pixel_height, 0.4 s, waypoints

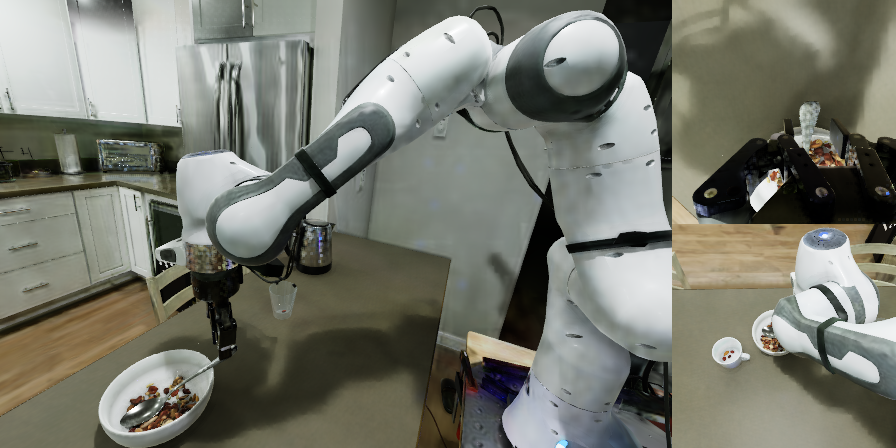R -178 390 421, 3 100 1, 55 -1 -83, 40. Camera 497, 3 31 95, 100 -8 0

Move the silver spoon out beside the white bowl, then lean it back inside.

R225354084499496503499
